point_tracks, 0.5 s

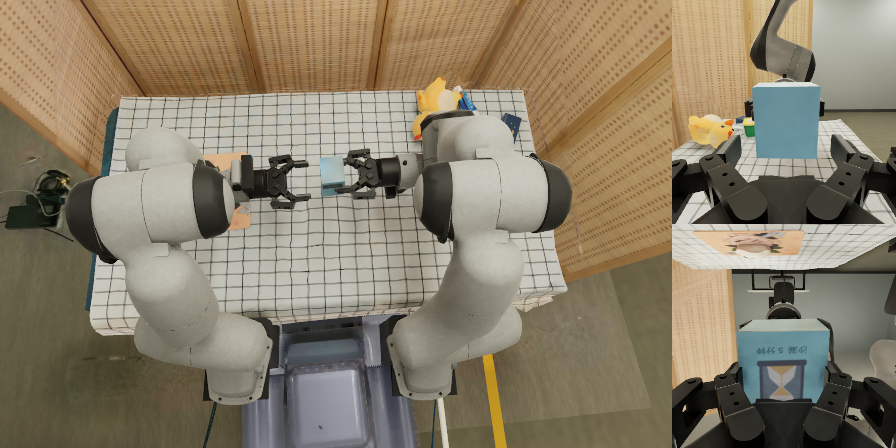R 6 -125 1053, -100 9 -5, 10 94 -31, 63. L -75 -115 1057, 100 -8 4, 9 94 -32, 85. Camera 1170, 1 -32 -95
0: (383.7, 172.5, 1.059)
1: (336.6, 161.9, 1.067)
2: (339.7, 190.9, 1.040)
10: (261.4, 183.9, 1.052)
11: (308.8, 198.6, 1.040)
12: (306.0, 162.3, 1.073)

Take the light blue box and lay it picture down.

0: (384.1, 172.4, 1.059)
1: (337.7, 168.6, 1.060)
2: (339.3, 183.6, 1.047)
10: (269.0, 182.0, 1.044)
11: (317.0, 196.9, 1.034)
12: (313.6, 160.1, 1.066)
